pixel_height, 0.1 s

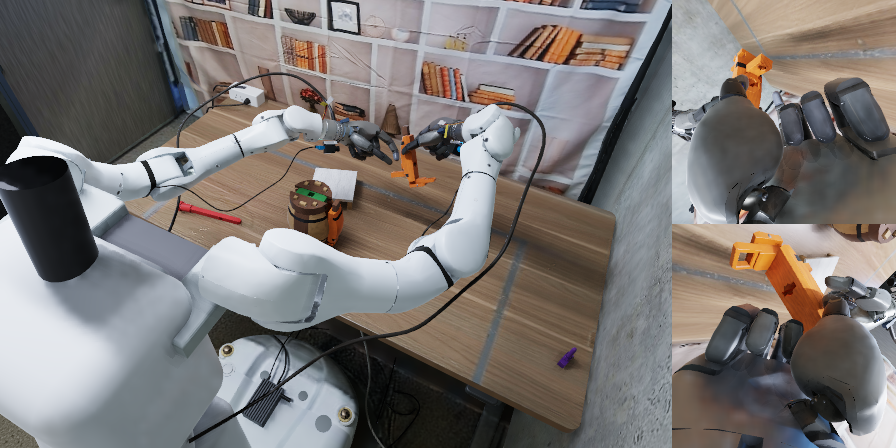R 194 708 918, -66 75 -2, -46 -43 -78, 40, tips -64 -139 233, -63 -194 232, -28 -136 138, -7 -141 132, 7 -152 120. L 150 746 927, 60 51 -61, 44 43 79, 41, tips -68 142 221, -68 195 222, -32 148 125, -15 158 120, 5 162 111. Camera 965, 0 73 68, 100 0 0

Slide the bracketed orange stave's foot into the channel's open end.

R409151257500500500460t500500500i500500500 L394165212500501500501m500500500l500500500
